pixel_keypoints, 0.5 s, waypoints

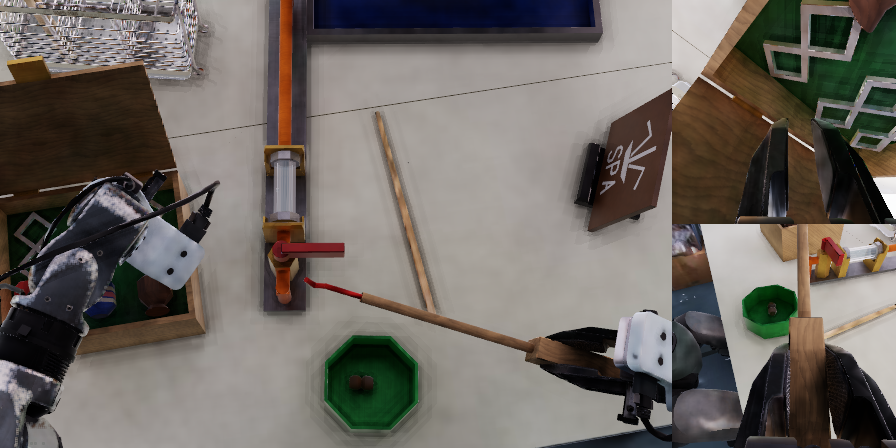R 194 116 803, -89 -8 45, 24 -92 31, 20. L -215 -16 894, -18 -10 98, -60 80 -3, 15. Camera 930, 0 -32 -95

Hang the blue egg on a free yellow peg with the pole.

R858727500716712504720680496 L244499503247506504272458503
